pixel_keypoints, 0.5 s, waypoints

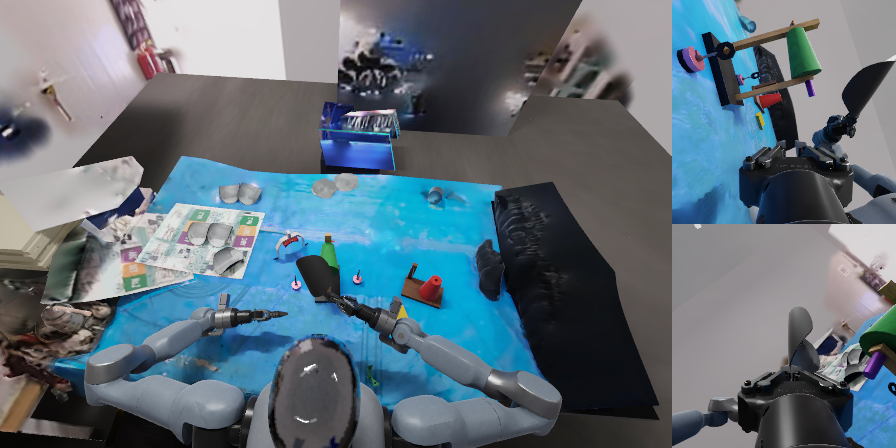R -41 227 993, -91 -41 9, 13 -8 99, 3. L -191 335 1134, 100 -6 7, 4 -38 -92, 16. Camera 1242, 3 -62 -79

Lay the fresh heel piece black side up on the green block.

R517616531491580553490581542 L417637500449633495450634504
